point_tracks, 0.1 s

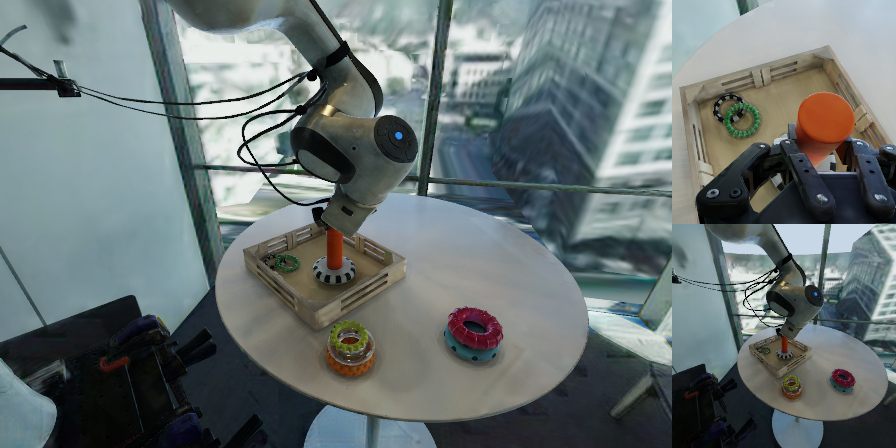R -2 -2 735, -25 32 92, 94 -16 31, 40. Camera 489, 0 -88 -47
0: (349.9, 203.5, 0.625)
1: (322.7, 225.2, 0.726)
2: (347.0, 221.1, 0.744)

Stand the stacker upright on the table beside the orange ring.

0: (349.3, 202.9, 0.623)
1: (326.4, 224.0, 0.727)
2: (341.8, 221.4, 0.738)
